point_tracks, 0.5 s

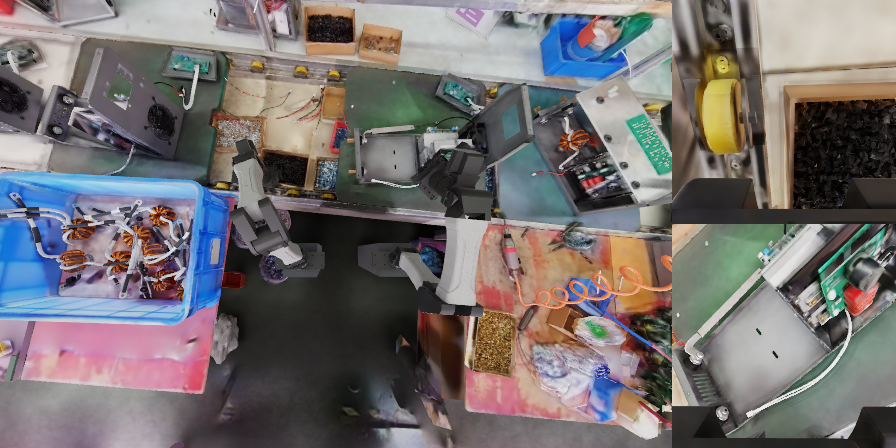R 257 -133 684, 2 -47 88, 75 59 30, 36. L -223 -169 871, -1 1 100, 14 -99 1, 21. Camera 898, 4 -12 -99
0: (430.0, 195.8, 0.578)
1: (410.7, 176.6, 0.675)
2: (421.9, 188.0, 0.692)
10: (272.9, 175.7, 0.751)
11: (282.0, 177.6, 0.871)
12: (280.7, 187.5, 0.870)

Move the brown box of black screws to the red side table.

0: (374.1, 184.0, 0.607)
1: (363.3, 165.9, 0.702)
2: (374.3, 177.6, 0.721)
10: (262.5, 171.5, 0.716)
11: (274.1, 165.7, 0.829)
12: (268.9, 181.0, 0.838)
